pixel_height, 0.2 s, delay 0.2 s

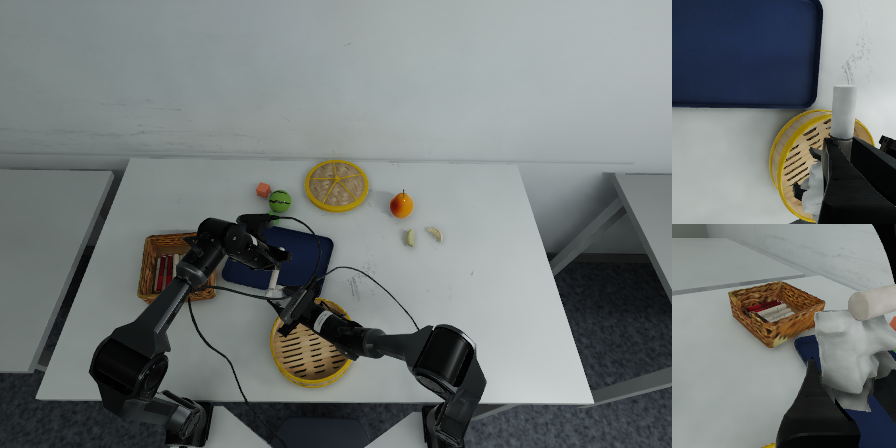R -127 888 363, -80 25 55, 55 -8 83, 42. L -131 822 416, 34 92 19, 94 -31 -17, 14. Camera 1045, 1 84 54, 100 -2 0

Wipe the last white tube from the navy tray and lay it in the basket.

R280286167501501501496 L275264222500500500486
